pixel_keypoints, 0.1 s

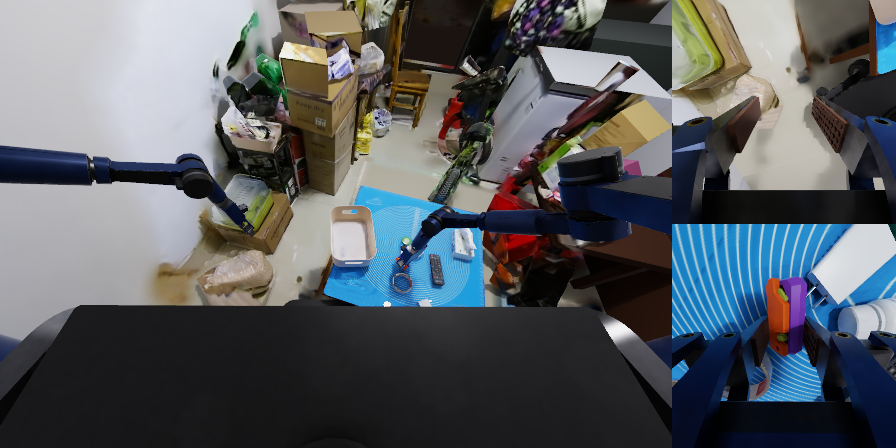R 313 186 988, -1 54 84, 86 -42 28, 32. L -341 22 820, 8 52 85, 79 49 -37, 54. Base. Camera 947, 1 -54 -84

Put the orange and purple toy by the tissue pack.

R576543484566562489570558481 L396482500419517497405500502 B500500500
